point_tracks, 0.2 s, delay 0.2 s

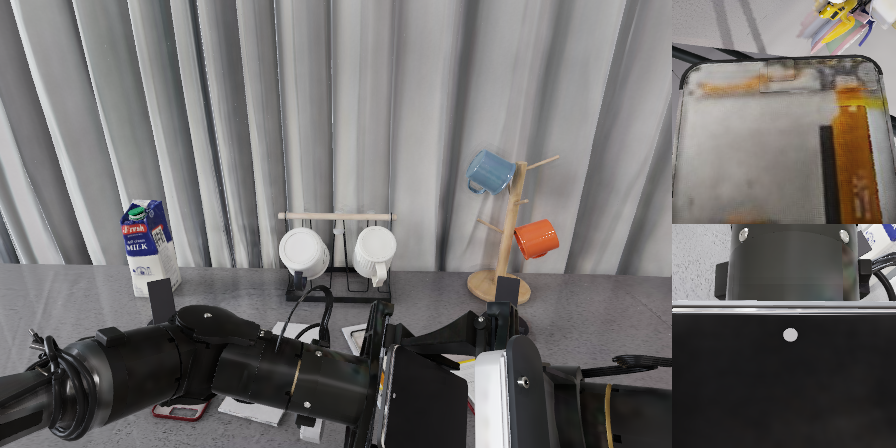R 68 145 317, -75 15 64, 19 -88 43, 85. L 88 167 352, 96 28 10, 21 -88 42, 73. Camera 476, 0 -92 -39
0: (594.6, 431.5, 0.240)
1: (412.9, 479.4, 0.294)
2: (425.9, 337.7, 0.339)
10: (305.7, 378.1, 0.340)
11: (439.8, 356.6, 0.371)
12: (428.8, 469.4, 0.332)

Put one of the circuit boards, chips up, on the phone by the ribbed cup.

0: (645.1, 432.6, 0.229)
1: (447.1, 488.4, 0.284)
2: (460.6, 325.7, 0.335)
10: (293.9, 367.7, 0.343)
11: (426.8, 357.6, 0.373)
12: (412.6, 452.1, 0.341)
